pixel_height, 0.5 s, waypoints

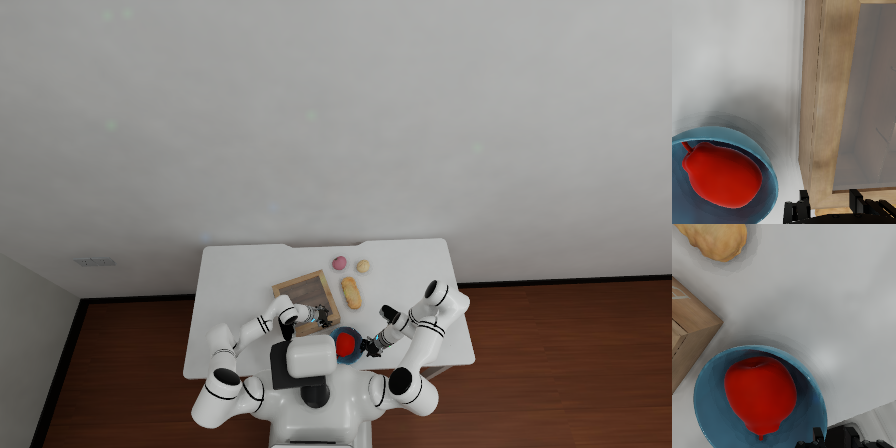R 149 1418 289, -31 95 -7, 85 24 -46, 23. L -1 1402 422, 41 89 21, -35 -6 93, 41. Camera 1523, 2 85 52, 100 -2 0

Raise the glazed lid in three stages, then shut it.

R366352105500500500501 L328319094500500500499
